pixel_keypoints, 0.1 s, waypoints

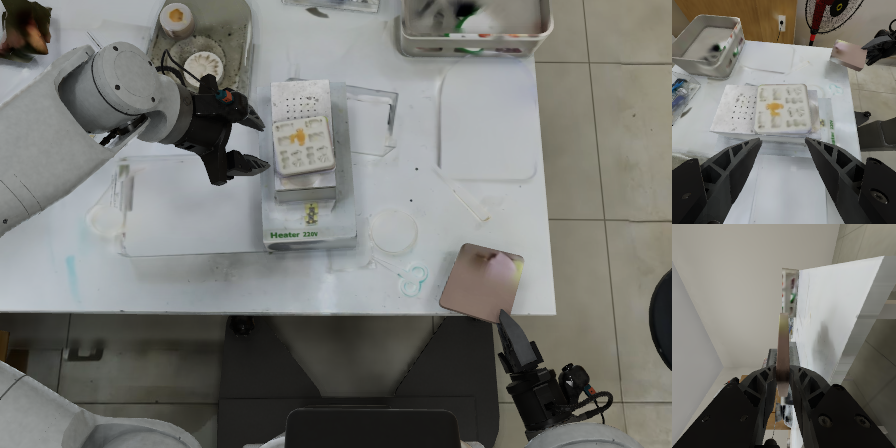R 244 144 970, -35 -90 24, 0 26 97, 15. L -108 -110 920, 57 14 81, 14 96 -26, 52. Camera 1042, 0 -26 -97

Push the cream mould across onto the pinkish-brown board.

R699755475665635483662637469 L360350499426417500421350498
